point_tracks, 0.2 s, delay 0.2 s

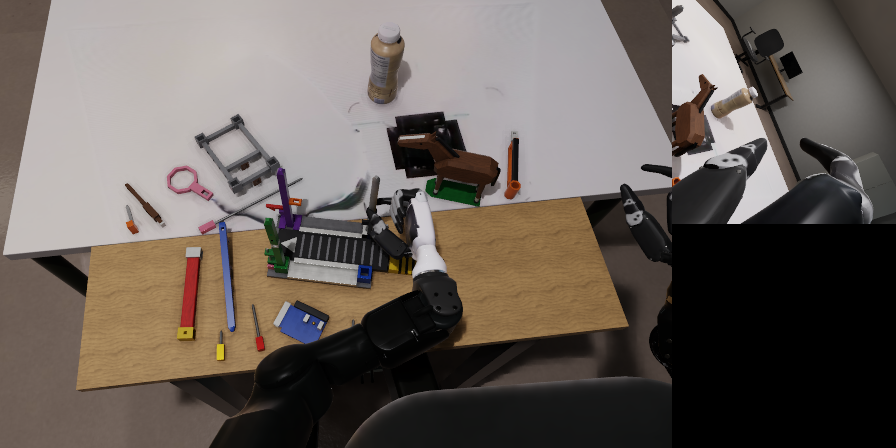R 380 -58 648, -58 -72 38, 36 -65 -67, 27, tips -1 92 171, -1 139 179, -14 100 120, -32 100 120, -50 102 118. L 59 -28 859, -83 -35 44, 52 -77 36, 11, tips -1 105 161, -4 137 172, 7 102 116, 26 106 115, 44 111 111. Camera 872, 0 -45 -90
0: (717.6, 247.8, 0.603)
1: (621.9, 191.0, 0.664)
2: (649.8, 164.8, 0.633)
3: (-0.001, 0.092, 0.171)
4: (-0.001, 0.139, 0.179)
5: (-0.014, 0.100, 0.120)
6: (-0.032, 0.100, 0.120)
7: (-0.050, 0.102, 0.118)
10: (436.0, 232.7, 0.805)
11: (375.4, 200.3, 0.864)
12: (366.3, 214.1, 0.853)
13: (-0.001, 0.105, 0.161)
14: (-0.004, 0.137, 0.172)
15: (0.007, 0.102, 0.116)
16: (0.026, 0.106, 0.115)
17: (0.044, 0.111, 0.111)

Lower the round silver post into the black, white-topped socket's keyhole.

0: (717.3, 247.8, 0.603)
1: (620.4, 192.3, 0.666)
2: (651.1, 163.4, 0.631)
4: (-0.001, 0.139, 0.178)
6: (-0.032, 0.100, 0.119)
10: (435.0, 235.8, 0.815)
11: (373.5, 205.7, 0.871)
12: (367.6, 214.6, 0.864)
14: (-0.004, 0.136, 0.172)
